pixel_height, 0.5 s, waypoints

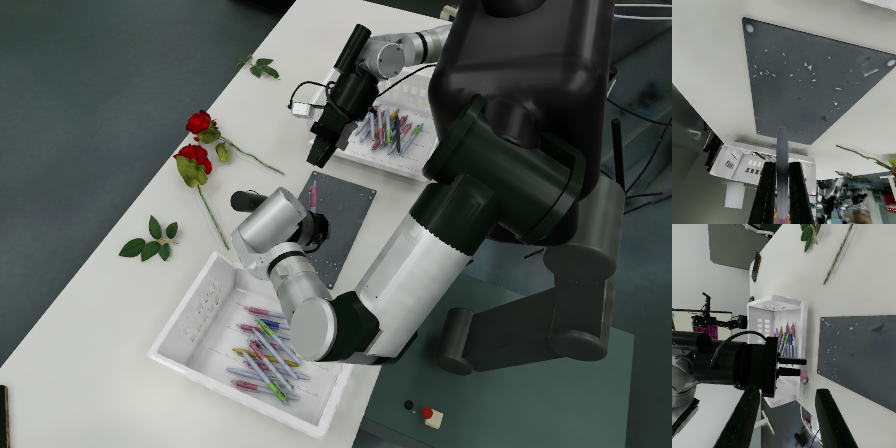R -36 772 666, -49 58 -65, 22 81 54, 47. L -52 871 568, 26 82 51, -96 16 23, 10. Camera 1007, 0 84 55, 100 0 0

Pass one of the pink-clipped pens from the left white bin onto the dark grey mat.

R318161236500500500499 L320204171495456454490
